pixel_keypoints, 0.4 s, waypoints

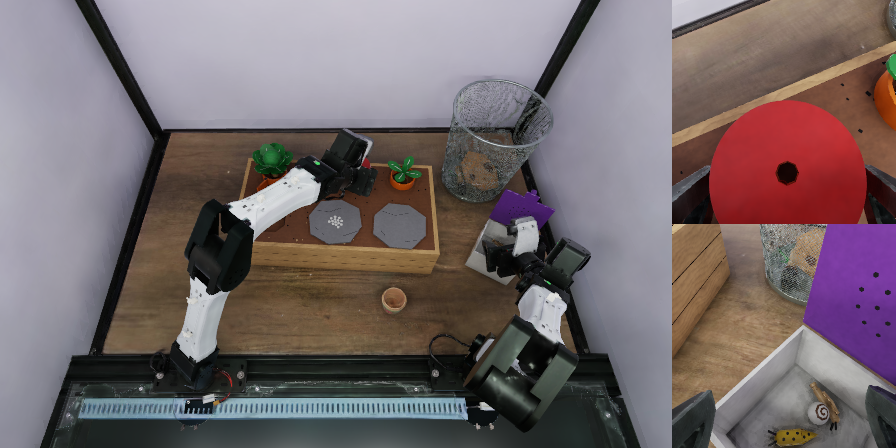R 395 40 939, -14 -48 87, 98 -20 4, 78. L 52 -129 1001, 34 -16 93, 88 40 -25, 75. Camera 938, 0 -53 -85

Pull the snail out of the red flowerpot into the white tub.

R678564472627543485670506471 L505431509539441507501417509
